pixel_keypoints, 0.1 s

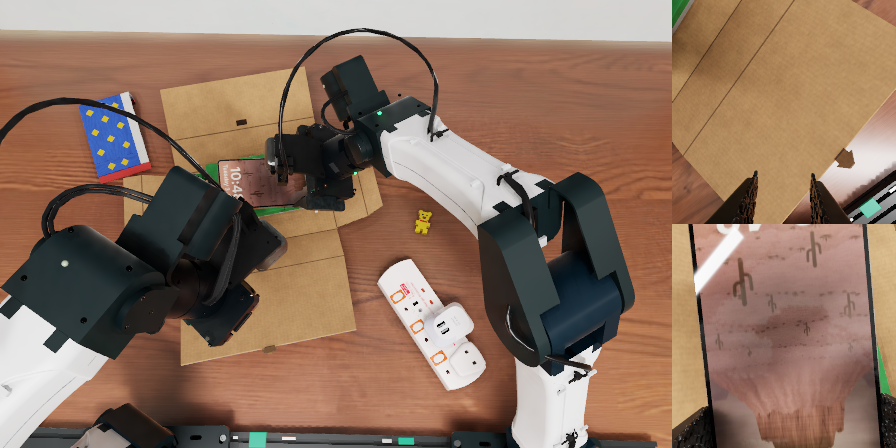R -57 -68 725, -63 21 75, -12 -98 17, 78. L -119 85 562, 22 19 96, 72 63 -29, 27. Camera 750, -1 -39 -92

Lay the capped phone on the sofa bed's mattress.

R492379513455450523450399515 L360648525408655534387613520
